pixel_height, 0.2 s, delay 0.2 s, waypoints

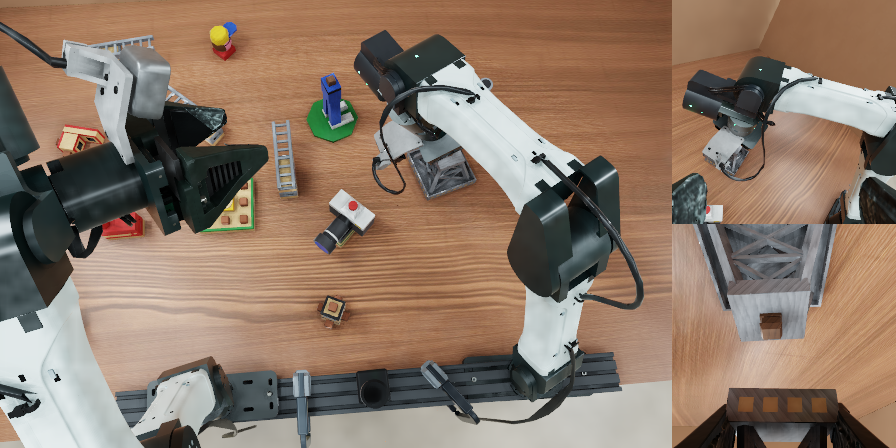R 169 744 387, 45 87 22, -34 -6 94, 45. L -93 406 209, 82 29 50, 58 -43 -70, 63. Camera 883, -1 95 31, 100 1 0

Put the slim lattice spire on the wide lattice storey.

R444144116496499499485 L232138477500500500501
